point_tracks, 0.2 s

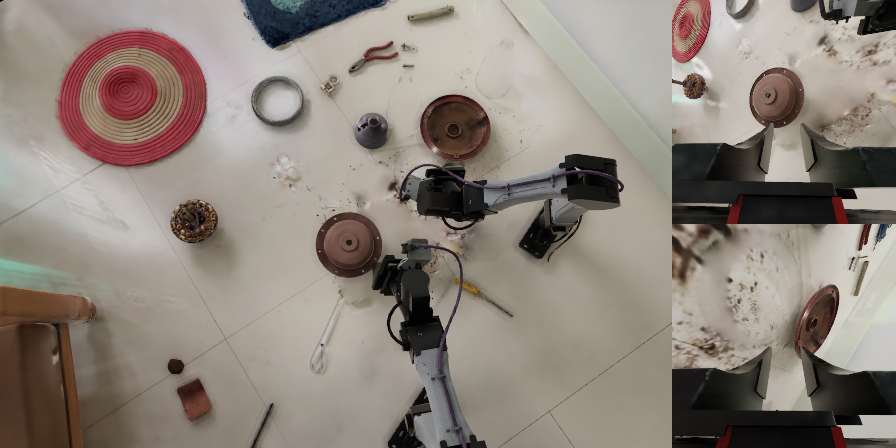R 294 -132 1390, -21 -53 82, 8 -85 -53, 46. L 115 98 1238, -25 -65 72, 93 4 36, 43. Camera 1391, 0 -21 -98
0: (464.4, 196.4, 1.292)
1: (443.6, 185.6, 1.408)
2: (448.3, 163.4, 1.373)
10: (401.4, 303.4, 1.151)
11: (396.1, 265.4, 1.249)
12: (372.3, 265.1, 1.227)

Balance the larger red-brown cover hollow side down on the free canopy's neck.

0: (481.3, 203.6, 1.302)
1: (462.5, 181.3, 1.406)
2: (465.9, 162.8, 1.357)
10: (401.2, 301.5, 1.133)
11: (397.7, 258.3, 1.220)
12: (373.1, 258.4, 1.198)
